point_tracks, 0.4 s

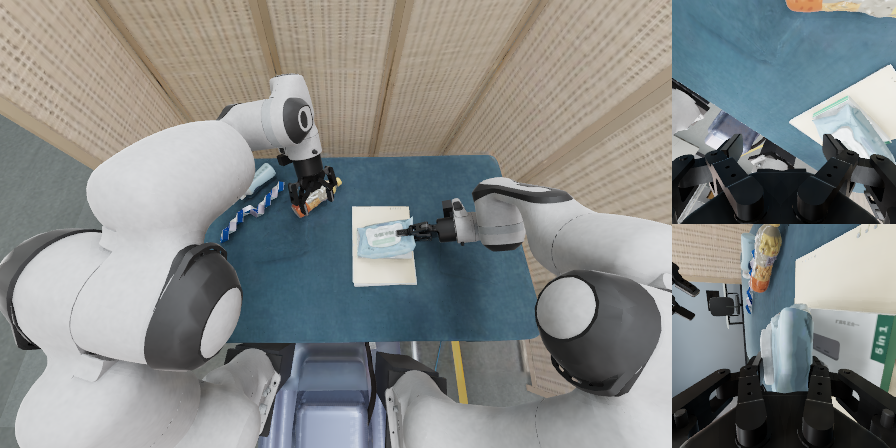R 217 36 803, -91 14 39, 42 32 85, 39. L -51 -53 721, 18 81 55, 75 -47 46, 85. Camera 870, 0 -35 -94
0: (442.4, 230.3, 0.756)
1: (400.9, 232.5, 0.778)
2: (404.4, 237.5, 0.829)
10: (308.7, 167.2, 0.654)
11: (332.2, 198.2, 0.745)
12: (303.9, 214.1, 0.697)

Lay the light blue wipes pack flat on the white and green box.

0: (442.4, 230.2, 0.760)
1: (402.2, 234.2, 0.798)
2: (403.4, 235.9, 0.816)
10: (308.4, 167.1, 0.653)
11: (331.8, 197.9, 0.744)
12: (303.3, 213.7, 0.698)
